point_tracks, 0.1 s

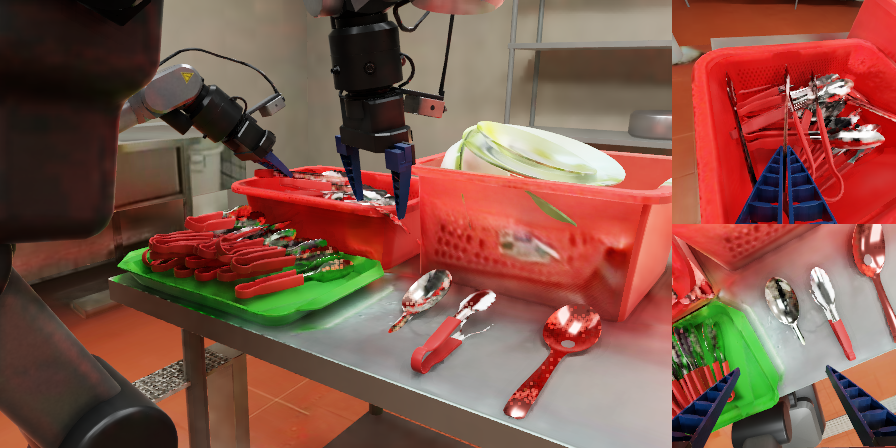R 57 -32 809, 12 93 35, 47 26 -84, 100. L -102 -103 1213, 69 53 50, 56 4 -82, 4. Camera 352, 0 -97 -26
0: (368.6, 113.6, 0.767)
1: (355.8, 191.6, 0.860)
2: (402.9, 211.3, 0.759)
10: (240.9, 138.7, 1.153)
11: (288.9, 173.6, 1.203)
12: (283.1, 173.9, 1.223)

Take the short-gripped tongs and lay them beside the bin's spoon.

0: (365.2, 109.6, 0.775)
1: (353.6, 187.0, 0.869)
2: (397.3, 206.9, 0.765)
10: (240.7, 132.6, 1.152)
11: (288.4, 167.5, 1.204)
12: (283.6, 167.9, 1.220)
